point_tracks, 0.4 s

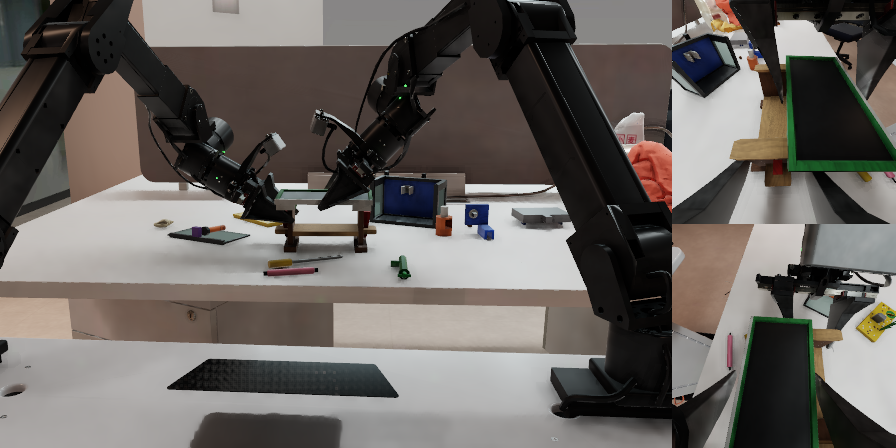R -15 -41 915, -70 69 16, 1 -22 97, 87. L -77 -18 974, 87 49 8, -5 24 -97, 56. Camera 264, 0 -97 -23
0: (382.6, 140.3, 0.896)
1: (325.3, 203.4, 0.863)
2: (327.0, 190.9, 0.967)
10: (222.9, 176.0, 0.964)
11: (285.2, 218.3, 0.937)
12: (291.0, 208.0, 1.011)

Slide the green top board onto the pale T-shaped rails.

0: (382.6, 138.4, 0.895)
1: (325.1, 201.6, 0.865)
2: (326.9, 188.6, 0.967)
10: (222.8, 176.0, 0.964)
11: (286.8, 215.4, 0.957)
12: (289.5, 210.6, 0.991)
